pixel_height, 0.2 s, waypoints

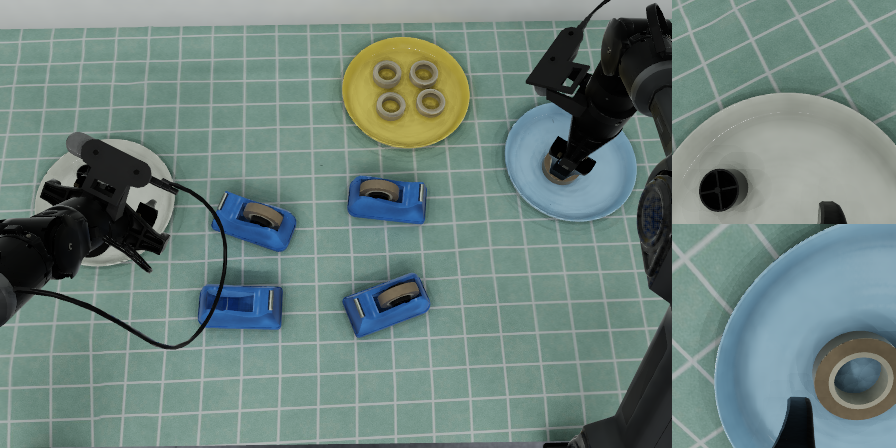R 336 794 413, 0 100 1, 58 0 81, 72. L -230 768 321, 9 79 61, 90 20 -39, 45. Camera 858, 3 93 36, 100 -3 0

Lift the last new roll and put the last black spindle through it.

R575147063500500500501 L112196087508478490501
